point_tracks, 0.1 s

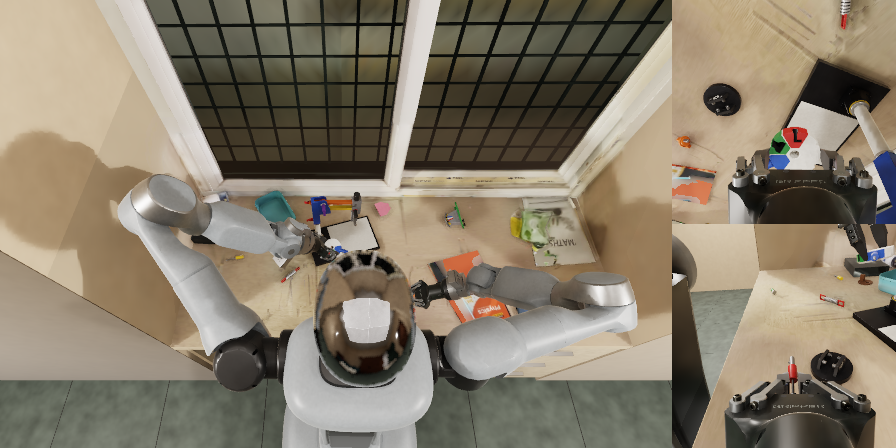R 193 256 1267, -87 27 42, 0 -83 55, 10. L -13 80 1274, 43 14 89, -62 -68 40, 60. Camera 1309, -2 -50 -86
0: (428.3, 293.3, 1.217)
1: (394.0, 304.7, 1.259)
2: (393.3, 296.1, 1.276)
10: (314.9, 244.5, 1.167)
11: (324.8, 239.5, 1.290)
12: (339.4, 256.1, 1.258)

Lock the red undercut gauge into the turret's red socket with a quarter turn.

0: (429.8, 285.1, 1.200)
1: (394.4, 294.5, 1.244)
2: (394.2, 289.0, 1.256)
10: (311.0, 243.7, 1.165)
11: (325.7, 243.4, 1.279)
12: (333.2, 250.6, 1.262)
